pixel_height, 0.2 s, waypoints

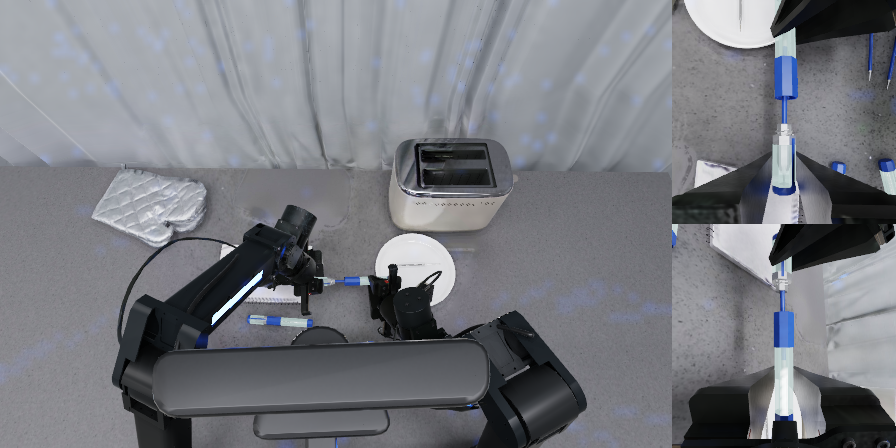R 63 831 296, -40 53 75, 4 -81 59, 17. L -45 823 297, 33 94 7, 3 6 -100, 18. Camera 929, -1 89 47, 100 2 0

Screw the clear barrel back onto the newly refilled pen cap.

R368283095499501500483 L321281106500500500482
